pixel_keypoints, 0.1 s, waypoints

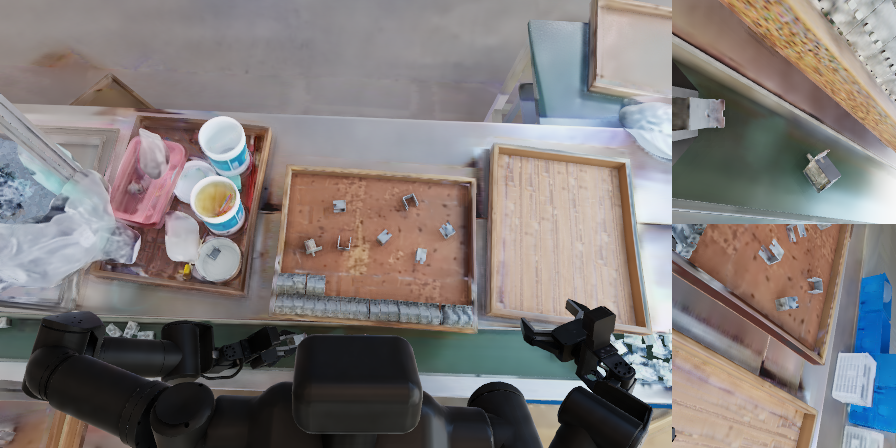R 446 184 1014, -31 -52 80, 93 -32 16, 107. L -113 303 1190, 70 1 72, 34 88 -34, 21. Camera 1227, 0 -36 -93

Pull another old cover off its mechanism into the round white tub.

L416690494456686495452667493
